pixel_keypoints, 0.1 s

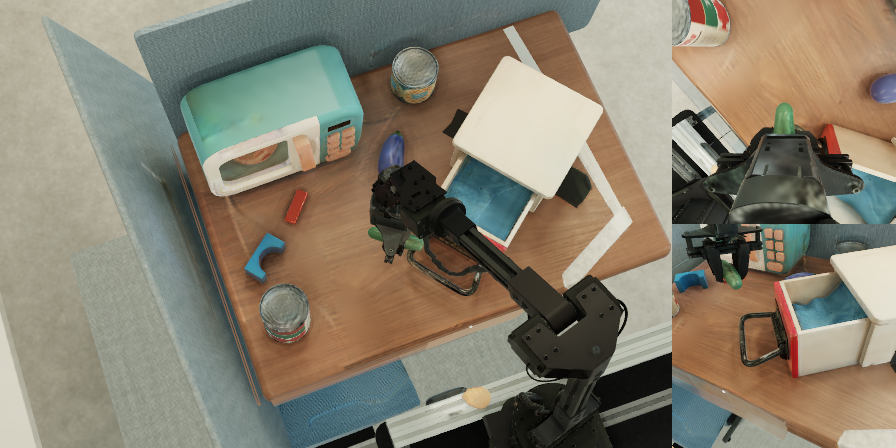R 77 17 1208, -2 43 90, 26 -87 42, 20. Camera 1266, 0 -29 -96

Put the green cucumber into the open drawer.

R582438493572518495573498489
